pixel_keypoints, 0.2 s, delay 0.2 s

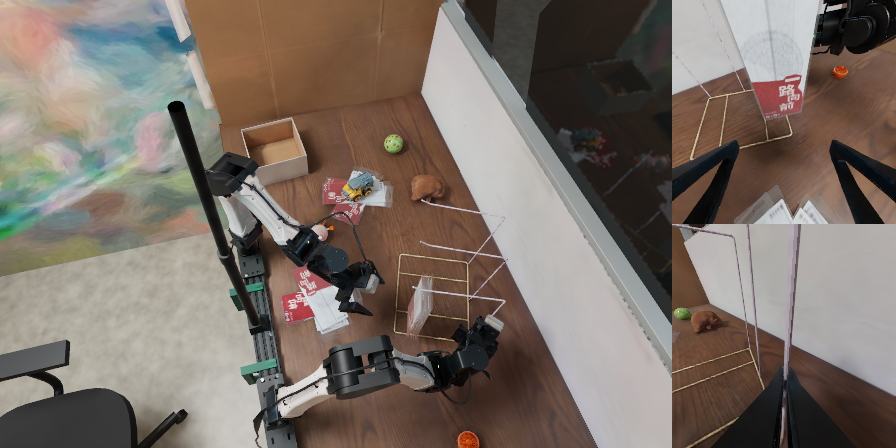R 385 242 1133, 60 -58 55, 79 53 -31, 3. L 99 190 1159, 81 52 26, -37 81 -45, 91. Camera 1240, 0 -52 -85

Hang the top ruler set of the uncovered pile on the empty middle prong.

R630694500648639499654645501 L495561499509634512534581513
